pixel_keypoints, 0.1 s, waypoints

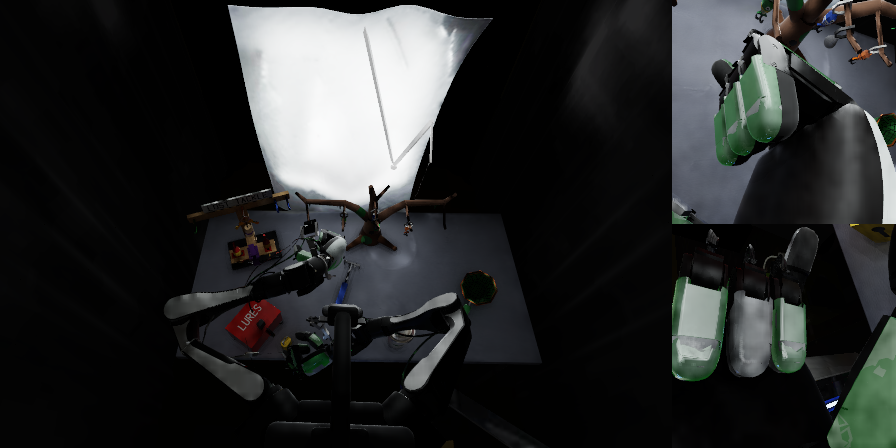R -141 388 1225, -58 10 81, 56 -67 48, 50, tips 38 110 69, 42 35 76, 23 75 5, 37 73 -8, 46 76 -27. L -78 62 1186, -52 -4 85, 84 -17 51, 68, tips 17 -119 84, 20 -26 87, 17 -74 18, 35 -74 8, 51 -73 -3. Camera 1291, 0 -56 -83

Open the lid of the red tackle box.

R478679489448686485467661494t500500500i500501500 L495535500489524501461534498t500501500i500500500
